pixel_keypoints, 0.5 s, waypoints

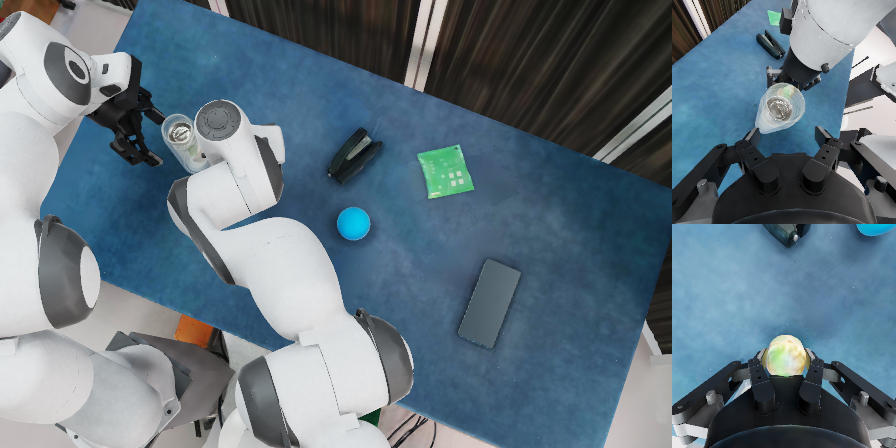R -175 -91 1472, 1 20 98, 14 97 -20, 56. L -314 -148 1359, 51 42 75, 4 86 -50, 85. Camera 1473, -1 -19 -98

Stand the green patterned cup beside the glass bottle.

R399402517406414513409440518 L275322500322412500326341500
